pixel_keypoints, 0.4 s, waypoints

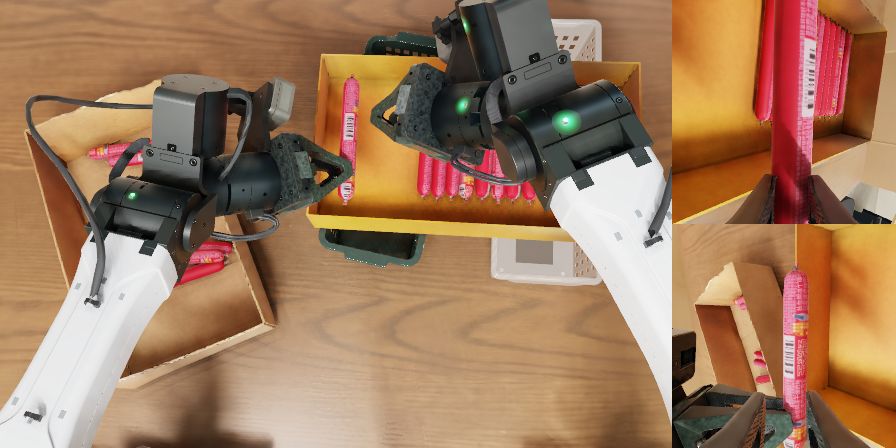R 52 -105 654, -60 -11 80, 77 21 61, 21. L 2 -55 693, 80 -14 58, 55 -22 -81, 17. Camera 875, -9 -21 -97

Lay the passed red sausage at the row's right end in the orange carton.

R634343512532341514557357509 L402431485513408485498417478
